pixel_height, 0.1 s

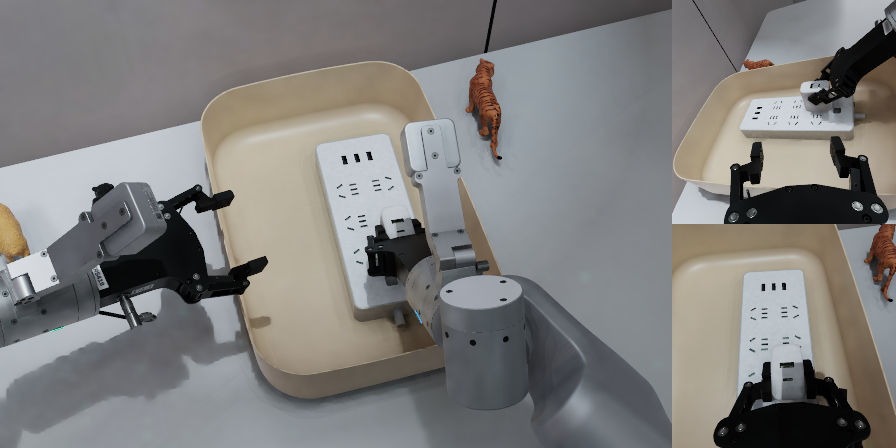R 63 737 475, -17 62 77, 98 1 21, 28. L -92 668 431, 81 28 51, 46 25 -85, 62. Camera 808, 0 83 55, 100 0 0

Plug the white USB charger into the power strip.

R400237069500500500472 L233235140500500500501
